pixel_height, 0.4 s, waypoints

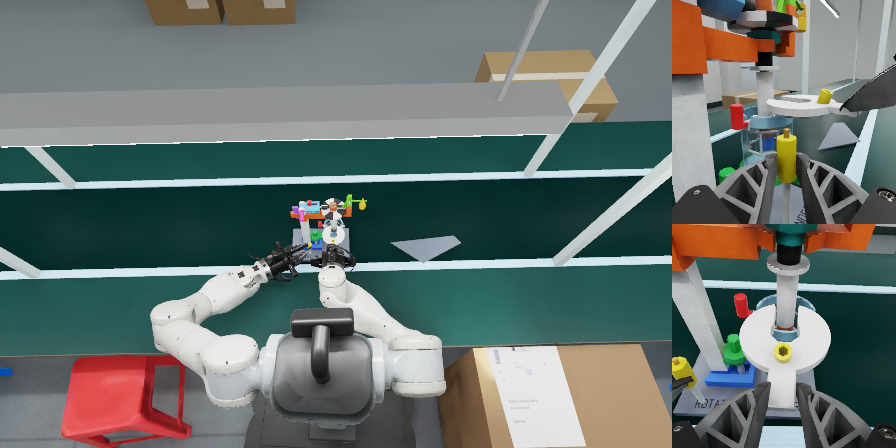R -24 1214 597, -1 59 81, 100 -3 3, 20. L -116 1241 622, 85 6 52, 52 0 -85, 12. Camera 1395, -1 86 50, 100 1 0

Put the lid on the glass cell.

R334249181500500500480 L308248153500500500488
